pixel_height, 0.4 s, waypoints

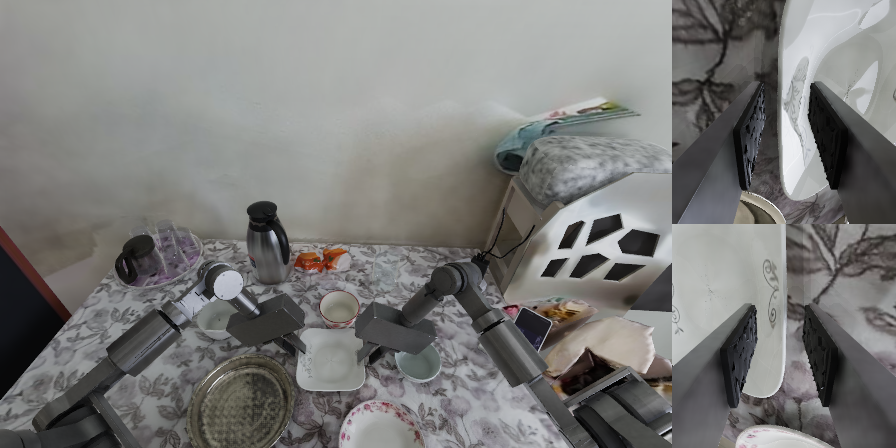R 80 754 437, -44 90 0, 90 44 0, 26. L -99 759 462, 50 87 -2, 87 -50 1, 24. Base. Camera 798, 0 61 80, 100 0 0

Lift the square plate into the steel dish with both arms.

R364359034500500500499 L297349038500500500499
